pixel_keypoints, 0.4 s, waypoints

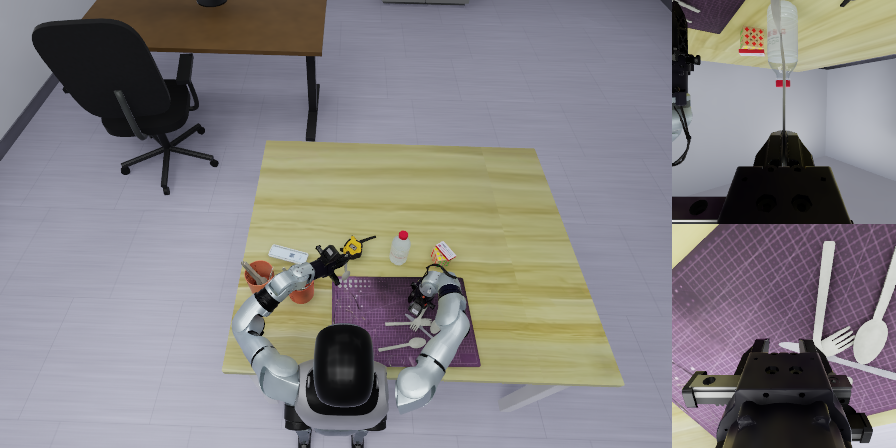R 251 257 1209, -17 55 82, 83 53 -19, 29. L 33 98 1108, 79 -25 56, -55 -69 47, 1. Camera 1184, 1 -57 -82

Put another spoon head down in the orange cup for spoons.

R597597500579614502595629497 L478569500510548498512552502
